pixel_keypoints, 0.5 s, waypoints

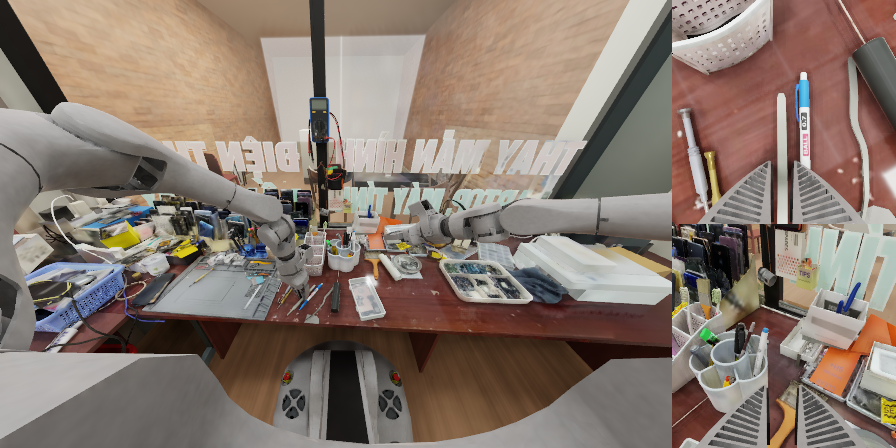R 210 46 739, -42 16 89, 86 -26 45, 26. L -127 277 722, 9 78 62, 85 26 -46, 17. Base. Camera 618, 0 -86 -50

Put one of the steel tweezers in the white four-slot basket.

R577512500548521496558514504 L460579503470608509466605499
